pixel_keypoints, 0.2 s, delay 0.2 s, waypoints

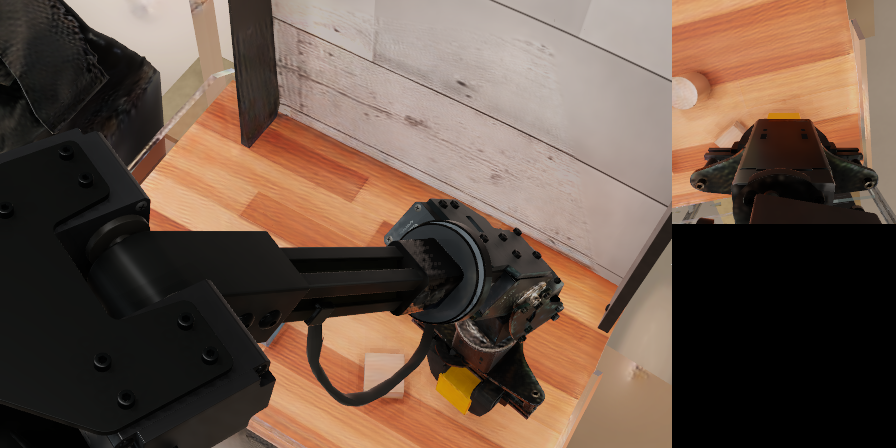R 91 107 610, 0 50 87, 72 60 -35, 27. Camera 631, 0 -50 -86

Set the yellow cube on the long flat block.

R562520487532623486573671493
